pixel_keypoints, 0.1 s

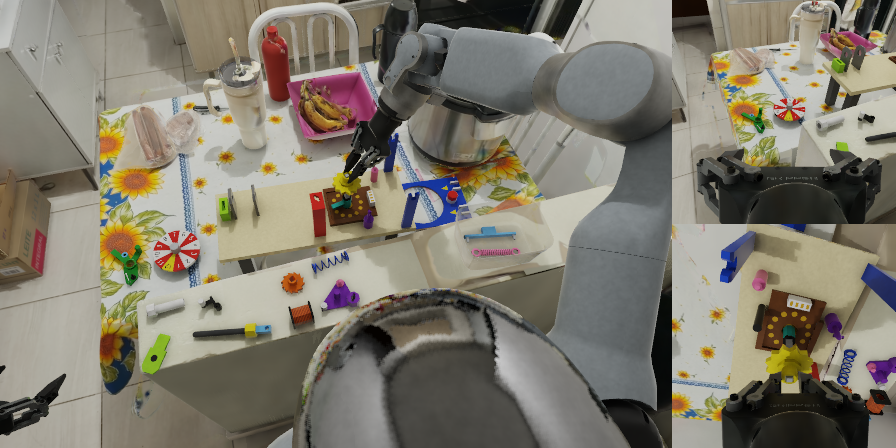R 28 -102 936, -45 63 63, 41 77 -48, 20. L -478 232 708, 11 -35 93, 99 10 -8, 102. Camera 1019, 0 -53 -85

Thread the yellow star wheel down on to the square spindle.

R542369509512428504516438514
